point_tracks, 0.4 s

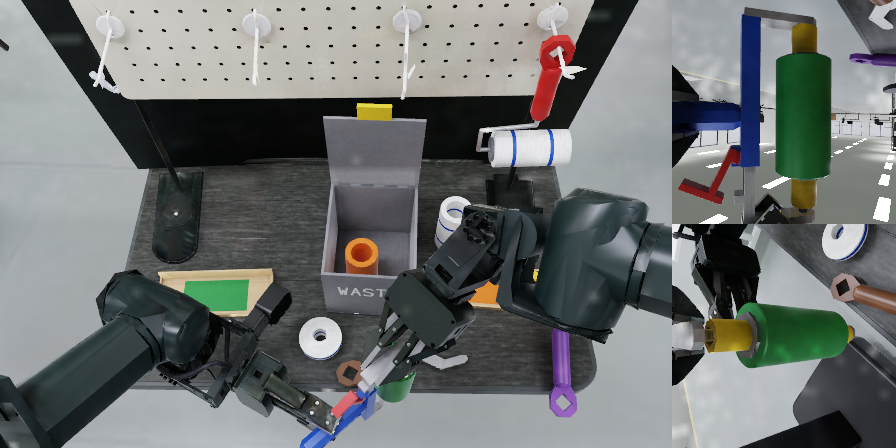R 52 162 657, -51 76 39, 64 65 -42, 18. L -10 246 713, 87 41 -26, -2 -52 -86, 22. Camera 865, -5 -52 -85
0: (442.6, 290.7, 0.610)
1: (370.0, 353.7, 0.665)
2: (392.4, 378.6, 0.649)
10: (247.8, 376.0, 0.745)
11: (327.8, 418.6, 0.695)
12: (328.7, 426.1, 0.731)

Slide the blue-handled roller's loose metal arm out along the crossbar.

0: (446.0, 277.3, 0.583)
1: (375.1, 350.1, 0.633)
2: (387.4, 363.7, 0.625)
10: (247.8, 376.0, 0.745)
11: (328.1, 420.6, 0.705)
12: (328.5, 424.1, 0.722)
